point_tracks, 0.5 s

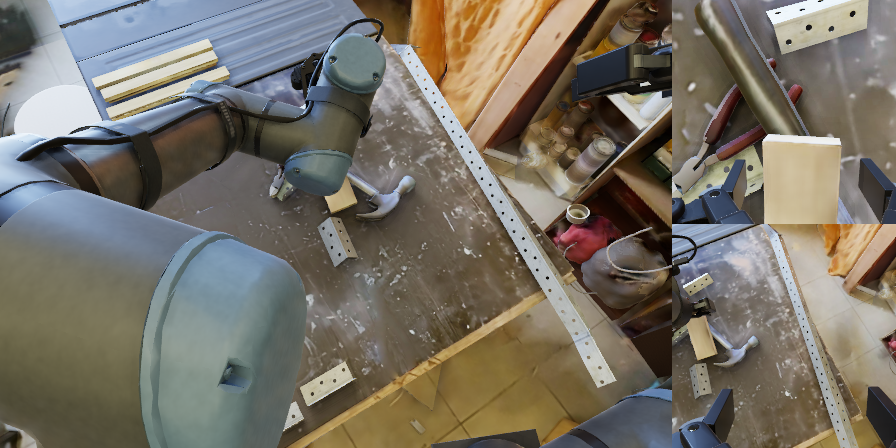R 275 -131 460, -11 -6 99, 99 -7 10, 87. L -24 -136 873, -16 19 97, 91 -34 22, 76. Camera 779, 6 -44 -90
0: (735.5, 52.2, 0.341)
1: (566.7, 91.7, 0.454)
2: (669.5, 87.3, 0.465)
10: (333.0, 124.7, 0.757)
11: (346.6, 142.6, 0.884)
12: (298.5, 158.6, 0.863)

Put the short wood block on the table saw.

0: (735.5, 52.2, 0.341)
1: (566.6, 91.7, 0.454)
2: (669.6, 87.3, 0.465)
10: (332.1, 127.2, 0.767)
11: (335.9, 148.3, 0.889)
12: (308.3, 157.4, 0.876)
